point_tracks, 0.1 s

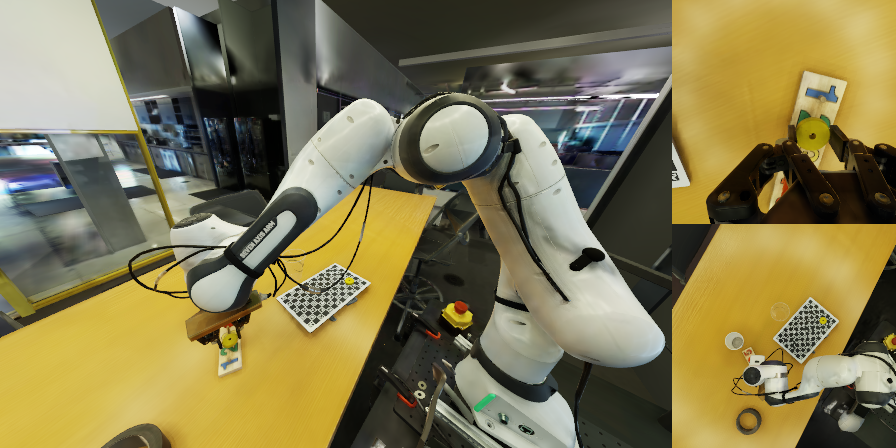R -283 305 524, -1 91 41, -78 25 -57, 37. Camera 556, 3 -90 -43
0: (219.1, 305.1, 0.474)
1: (240.9, 332.5, 0.540)
2: (217.4, 345.0, 0.507)

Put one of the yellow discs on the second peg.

0: (217.8, 307.3, 0.476)
1: (232.0, 337.6, 0.533)
2: (223.7, 341.9, 0.522)
